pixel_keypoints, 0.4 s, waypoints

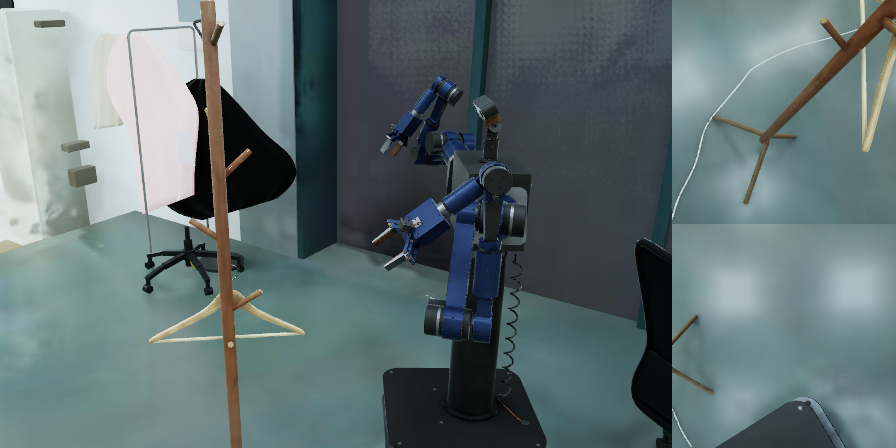R 198 -273 2553, -57 77 28, 52 7 85, 75. L 107 78 1592, -78 58 22, -28 -65 71, 75. Base. Camera 1783, 0 -94 -34

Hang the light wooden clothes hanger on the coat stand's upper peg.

R569358500545392500556398500 L571508534522532512544575532 B500500500
